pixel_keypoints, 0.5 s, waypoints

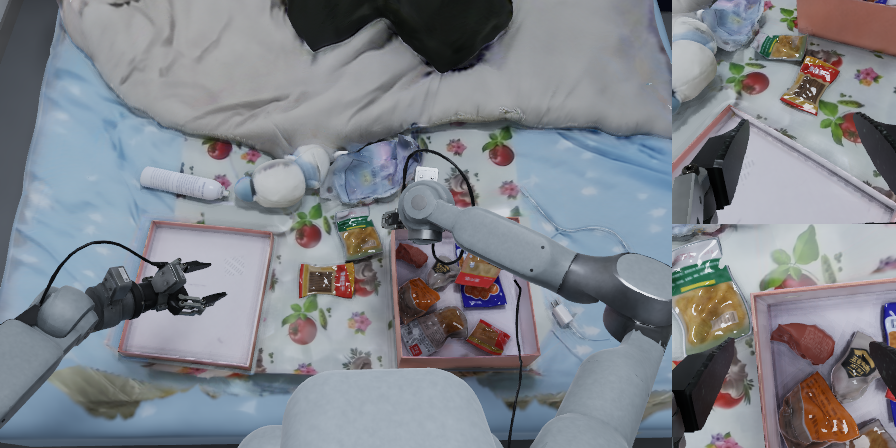R 165 7 1313, 6 15 99, 100 6 -7, 86. L -236 110 1178, 67 -12 73, 51 79 -35, 65. Camera 1365, -1 -40 -92

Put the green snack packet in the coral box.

R526466536500493529549481535 L327602500391613499370556501
